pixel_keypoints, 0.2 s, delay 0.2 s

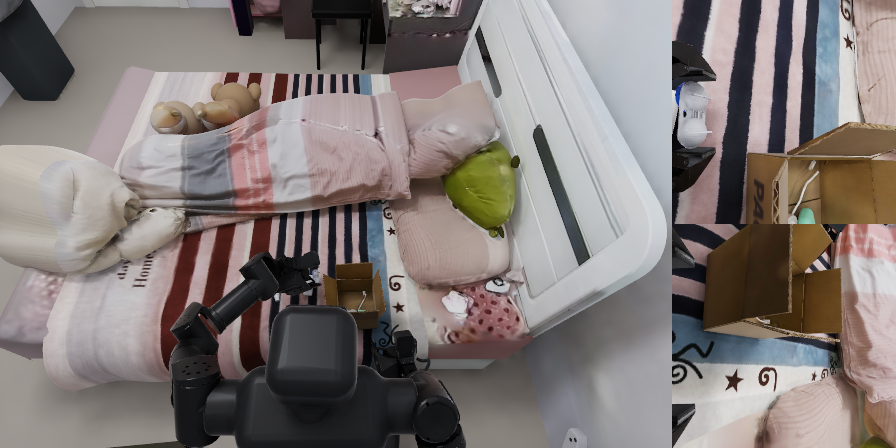R 174 367 1229, -16 -38 91, 98 -13 11, 105. L -72 197 1419, 61 25 75, 15 90 -42, 62. Camera 1360, 1 -55 -83

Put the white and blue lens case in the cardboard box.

L459567492482588493480563490
